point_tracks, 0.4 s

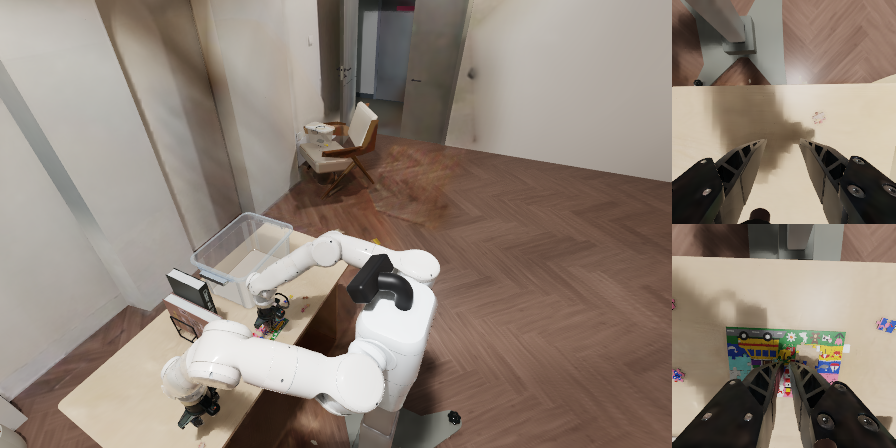R -270 422 1318, 0 79 61, -44 55 -71, 13. L -409 604 1012, 0 79 61, -47 54 -70, 39. Camera 1169, 0 -79 -61
0: (267.0, 307.9, 1.245)
1: (273.2, 323.0, 1.330)
2: (268.5, 329.2, 1.307)
10: (197.1, 396.9, 0.938)
11: (200.0, 423.2, 0.991)
12: (214.0, 405.6, 1.032)

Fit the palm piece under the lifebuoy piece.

0: (264.3, 312.4, 1.236)
1: (270.7, 327.7, 1.320)
2: (266.0, 333.4, 1.299)
10: (197.3, 396.8, 0.939)
11: (200.0, 423.4, 0.991)
12: (214.2, 405.4, 1.033)
